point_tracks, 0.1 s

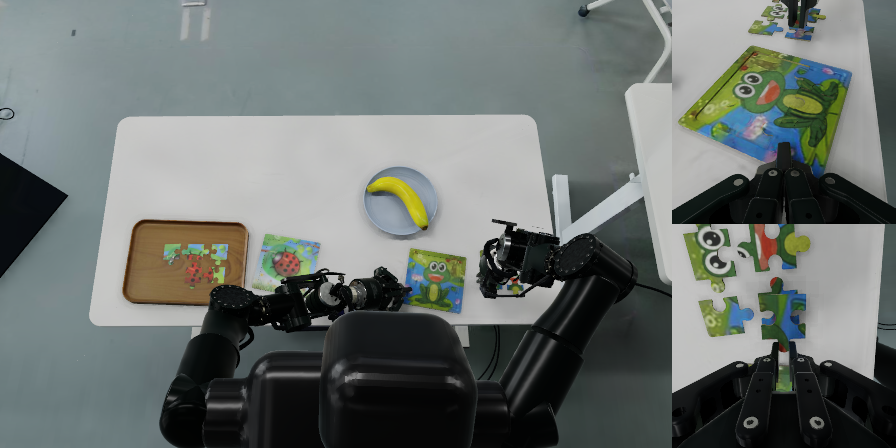R 364 136 1279, 0 32 95, -12 94 -32, 12. L 177 167 1293, 79 1 62, 23 92 -32, 0. Camera 1296, 0 -32 -95
0: (496.1, 266.6, 1.165)
1: (481.9, 272.2, 1.284)
2: (481.6, 284.7, 1.274)
10: (370.9, 293.5, 1.219)
11: (407.4, 293.9, 1.290)
12: (405.2, 286.3, 1.297)

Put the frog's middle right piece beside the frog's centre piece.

0: (509.4, 266.4, 1.166)
1: (494.0, 274.4, 1.282)
2: (494.1, 282.2, 1.276)
10: (368.1, 294.0, 1.226)
11: (403.6, 294.5, 1.299)
12: (401.4, 286.9, 1.306)
